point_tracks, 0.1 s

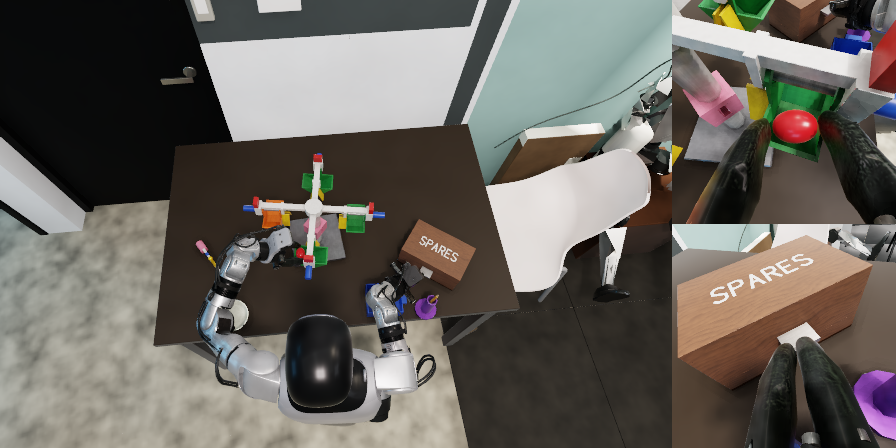R 238 146 1181, 74 -26 62, 57 74 -36, 0. L -101 78 1099, 76 9 64, 29 84 -46, 35. Camera 1198, 1 -45 -89
0: (391.3, 289.5, 1.106)
1: (416.2, 271.7, 1.184)
2: (420.7, 277.1, 1.177)
10: (259.2, 250.7, 1.022)
11: (301.0, 261.9, 1.086)
12: (296.0, 244.2, 1.112)

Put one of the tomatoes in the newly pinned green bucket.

0: (391.4, 289.5, 1.106)
1: (416.3, 271.7, 1.184)
2: (420.8, 277.1, 1.177)
10: (261.4, 250.1, 1.025)
11: (302.8, 259.9, 1.091)
12: (298.4, 244.4, 1.112)
